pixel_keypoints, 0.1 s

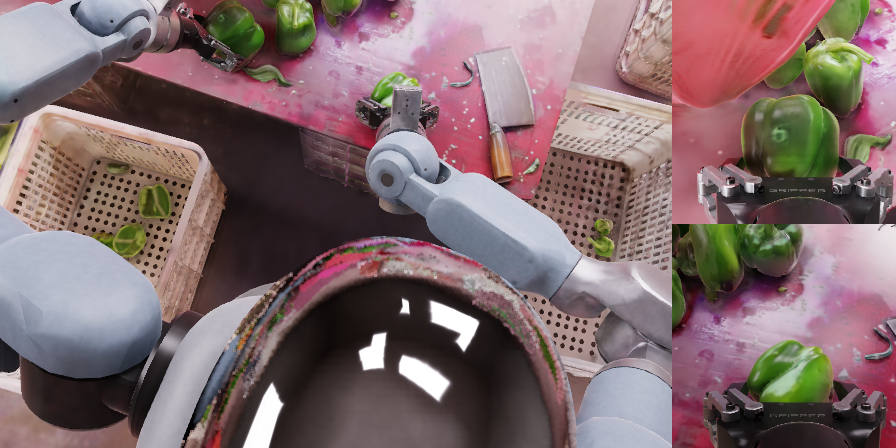R 104 -217 1110, 5 -48 88, 100 7 -1, 91. L -192 -324 1128, 37 -17 91, 68 72 -15, 98. Camera 1431, 0 -20 -98

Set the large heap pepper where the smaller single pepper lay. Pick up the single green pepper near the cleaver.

R563347490530309491591316491 L347220493408264494367199494
